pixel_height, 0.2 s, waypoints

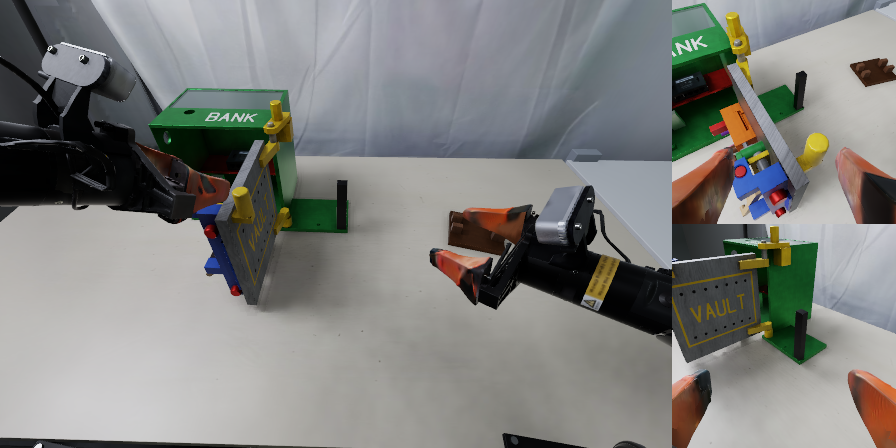R 163 288 273, -70 23 67, 69 2 72, 99. L -160 199 278, 44 57 69, 84 1 -55, 69. Camera 481, 0 70 72, 100 0 0

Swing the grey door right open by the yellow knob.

R461235194500500500501 L172176283500504500501
